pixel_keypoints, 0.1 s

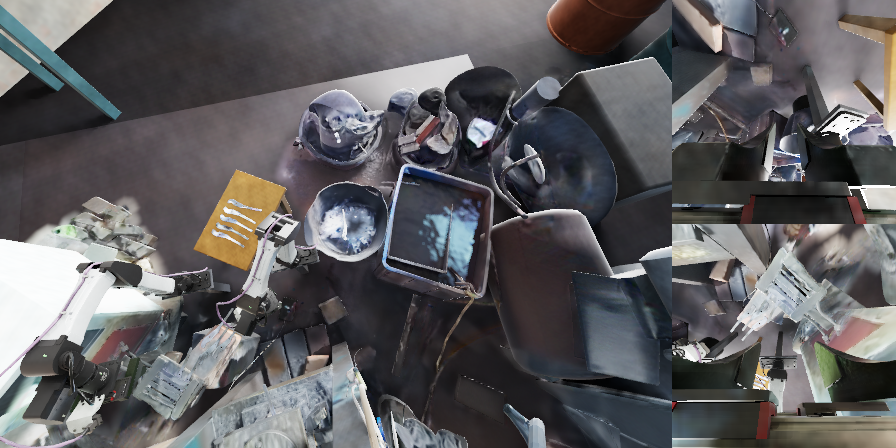R -604 439 796, 10 69 72, -97 22 -7, 87. L -235 298 1080, -3 31 95, -53 -81 25, 34. Camera 1477, 1 -27 -96

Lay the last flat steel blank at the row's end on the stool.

R262706500312718500271735500 L446611494448604495455622496
